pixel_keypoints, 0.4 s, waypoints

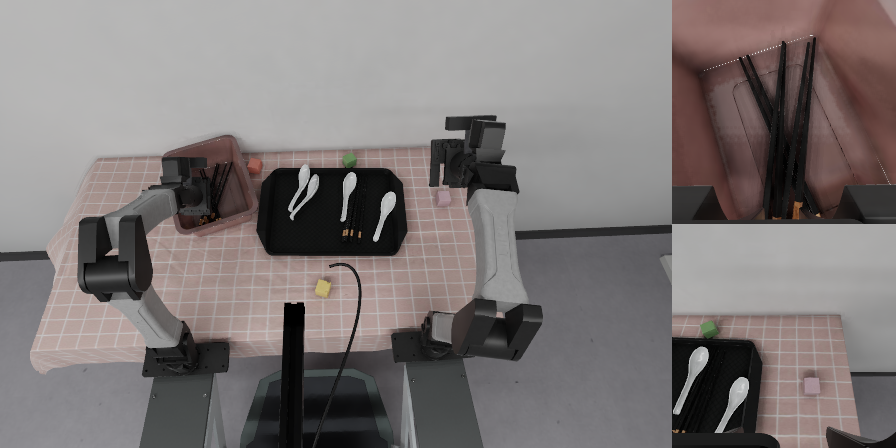R 262 -110 880, -3 -33 94, 100 -4 1, 73. L -376 -37 1083, -1 -9 100, 100 -1 0, 30. Camera 979, 0 -48 -88

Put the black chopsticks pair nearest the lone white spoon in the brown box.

R632445501593430501633425502 L347471448372460452357460452
